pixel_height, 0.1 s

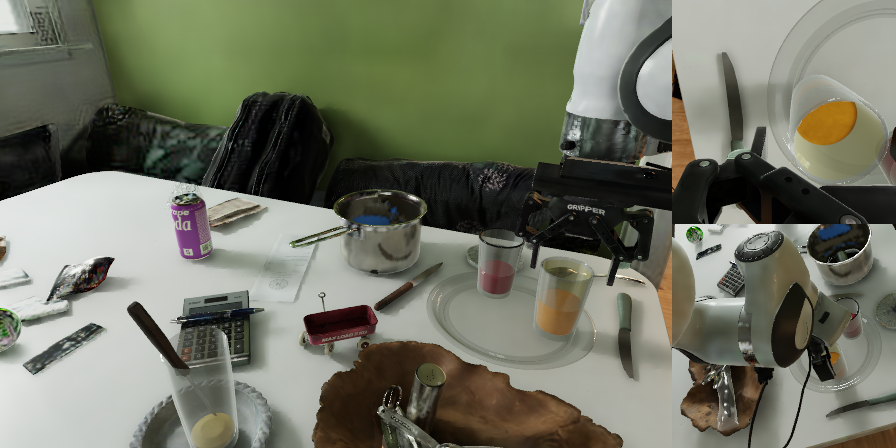R 305 325 502, -1 100 0, -86 0 51, 88. Camera 428, -1 43 90, 100 3 0

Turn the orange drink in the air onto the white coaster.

R565279093500500500501
